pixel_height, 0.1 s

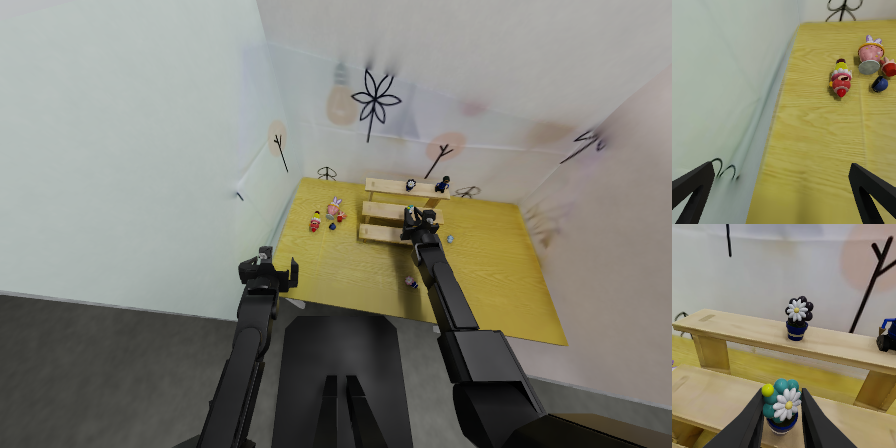R 247 517 350, -7 8 99, 99 -8 8, 27. L -180 526 182, -10 56 82, 99 15 2, 99. Base. Camera 676, 0 86 50, 100 0 0

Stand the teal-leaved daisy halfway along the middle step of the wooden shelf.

R409210155498500500483 L274261150 B500500500
